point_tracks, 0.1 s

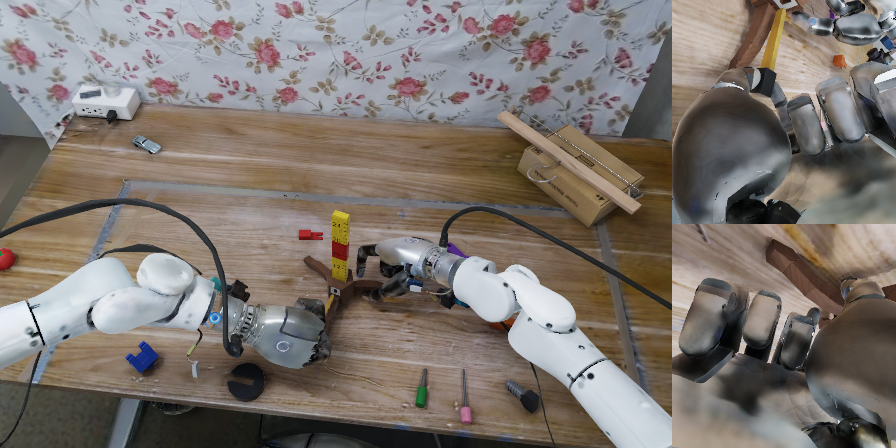R 53 112 979, -70 51 51, 14 79 -59, 32, tips 30 -137 246, 30 -180 245, 29 -143 144, 51 -138 138, 63 -148 117. L -37 187 895, 36 -7 93, 90 27 -33, 13, tips -39 158 226, -39 181 227, -14 157 133, 6 159 130, 23 168 117. Camera 891, 0 -60 -80
0: (414.1, 253.3, 0.918)
1: (361.9, 272.2, 0.994)
2: (366.9, 296.4, 0.963)
3: (0.030, -0.137, 0.246)
4: (0.030, -0.180, 0.245)
5: (0.029, -0.143, 0.144)
6: (0.051, -0.138, 0.138)
7: (0.063, -0.148, 0.117)
10: (282.2, 355.2, 0.784)
11: (323.1, 337.1, 0.890)
12: (306.1, 330.6, 0.900)
13: (-0.039, 0.158, 0.226)
14: (-0.039, 0.181, 0.227)
15: (-0.014, 0.157, 0.133)
16: (0.006, 0.159, 0.130)
17: (0.023, 0.168, 0.117)

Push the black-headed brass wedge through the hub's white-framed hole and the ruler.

0: (410.3, 255.8, 0.922)
1: (358.8, 275.5, 0.997)
2: (363.3, 297.7, 0.968)
3: (0.031, -0.139, 0.245)
10: (282.2, 355.3, 0.784)
11: (319.8, 335.9, 0.892)
12: (309.3, 331.8, 0.898)
